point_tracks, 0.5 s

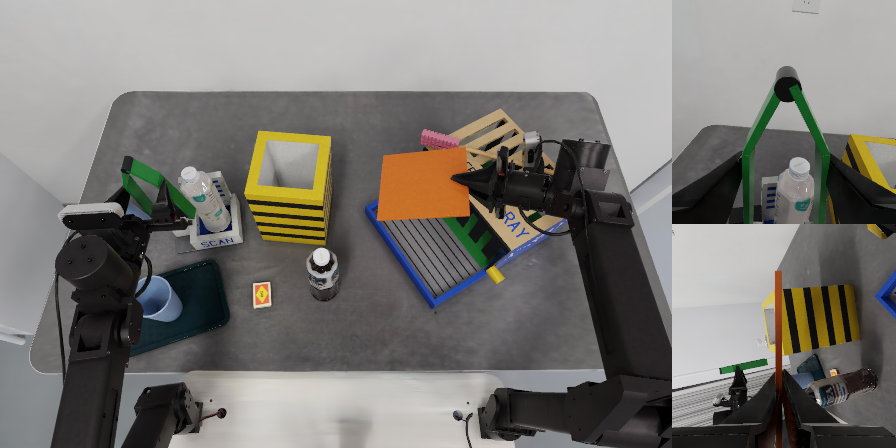R 207 -75 690, -84 -24 48, 28 57 77, 4. L -310 -57 665, 0 -83 56, 100 -6 -8, 61. Camera 893, 0 -43 -90
0: (533.9, 194.0, 0.632)
1: (457.4, 175.2, 0.681)
2: (458.1, 184.4, 0.699)
10: (126.1, 253.0, 0.598)
11: (170.7, 187.8, 0.662)
12: (123.5, 190.9, 0.668)

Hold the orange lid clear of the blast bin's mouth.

0: (560.9, 196.6, 0.611)
1: (479.3, 180.2, 0.663)
2: (479.9, 187.8, 0.678)
10: (141.3, 242.2, 0.610)
11: (183.5, 178.4, 0.671)
12: (137.0, 178.6, 0.673)
